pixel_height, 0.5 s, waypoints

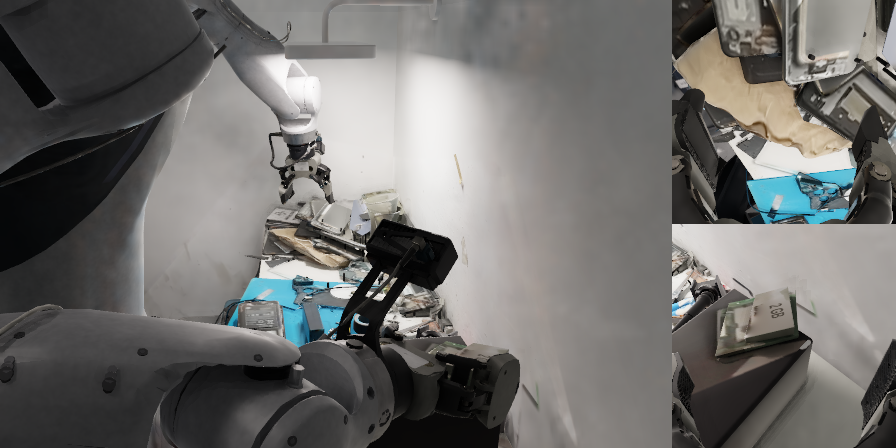R 111 290 457, 65 25 72, 74 1 -68, 121. L -62 375 1236, 9 98 15, 97 -6 -23, 92. Camera 483, 0 33 94, 100 0 0

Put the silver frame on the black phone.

L315200106496501501501
